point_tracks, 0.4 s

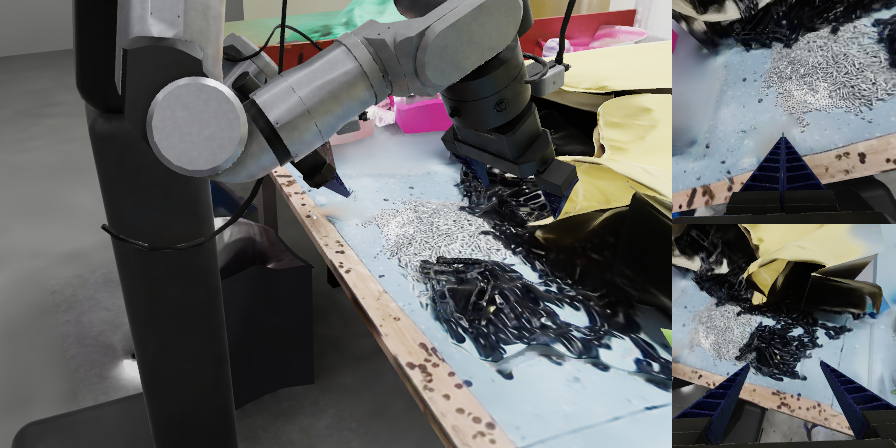R 228 -36 751, 45 53 72, 62 39 -68, 103. L 18 -59 1114, 62 54 57, 13 65 -75, 3. Camera 556, 0 -87 -50
0: (494.2, 133.9, 0.665)
1: (480.5, 178.4, 0.793)
2: (563.3, 214.1, 0.710)
10: (303.6, 152.3, 1.045)
11: (346.9, 195.7, 1.105)
12: (345.2, 188.1, 1.122)

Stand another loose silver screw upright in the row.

10: (291.9, 149.1, 1.096)
11: (340.6, 185.1, 1.150)
12: (338.8, 179.4, 1.165)
